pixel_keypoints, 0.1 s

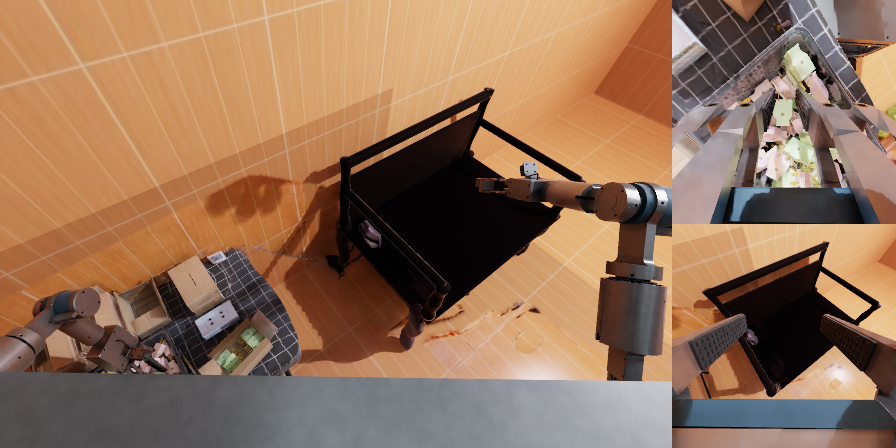R 407 -106 814, 0 -21 98, 100 1 0, 93. L -502 428 904, 26 70 66, -4 69 -72, 27. Base. Camera 1049, 0 -61 -79

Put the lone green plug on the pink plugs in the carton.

R685445500637438500681439500 L296699503321737506327715499
